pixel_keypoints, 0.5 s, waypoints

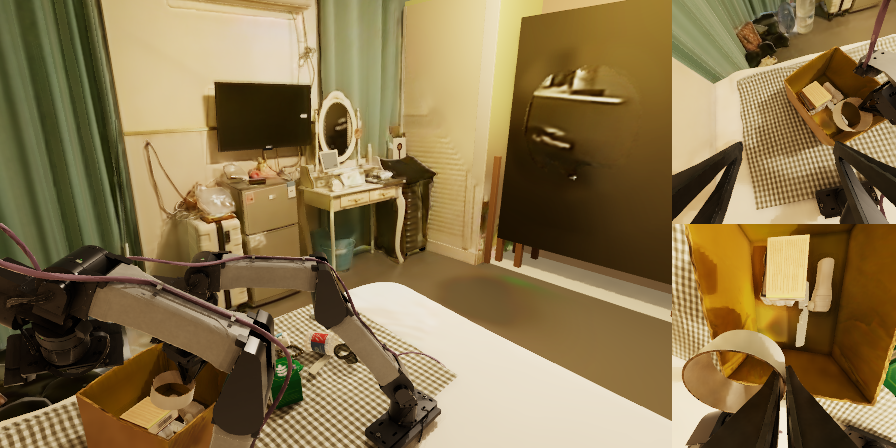R -305 317 839, -21 94 27, 45 -15 88, 5. L -414 218 634, -40 56 73, 86 -3 50, 89. Camera 772, 0 -95 -32

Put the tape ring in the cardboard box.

R351722534354796544361787535 L231668500279697502191719498
